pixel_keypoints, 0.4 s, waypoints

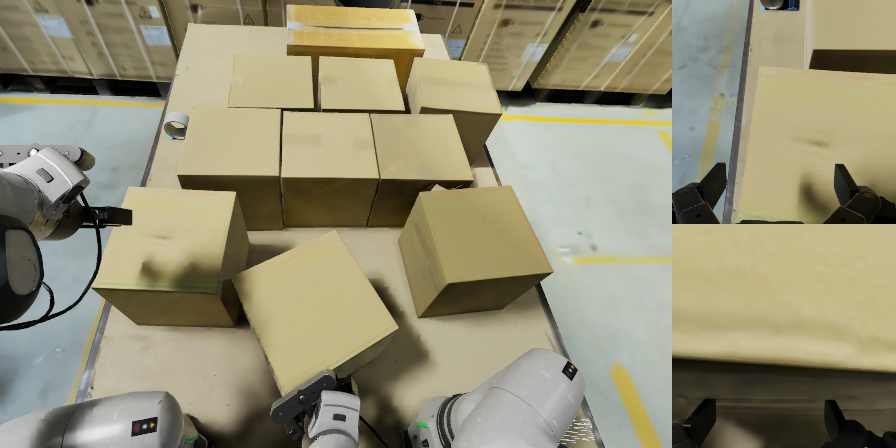R -37 352 763, -14 -3 99, 85 -52 10, 89. L -425 -6 648, -10 6 99, 100 -2 10, 89. Camera 971, 8 -54 -84

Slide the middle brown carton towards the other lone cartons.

R471764531446737527491703526
